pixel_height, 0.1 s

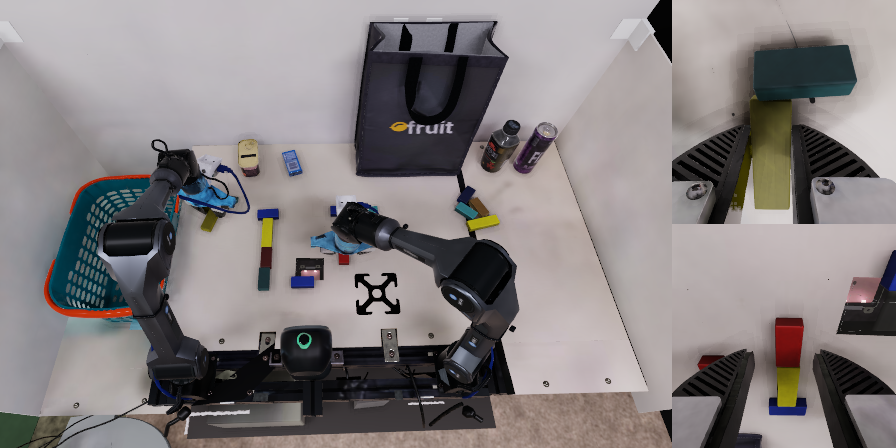R 40 886 428, -1 97 24, -100 0 -4, 52. L -310 912 552, 4 99 14, 96 0 -26, 26. Camera 931, 1 87 49, 100 -2 0

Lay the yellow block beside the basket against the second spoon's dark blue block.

R376240067497495498541 L208217033499498500474
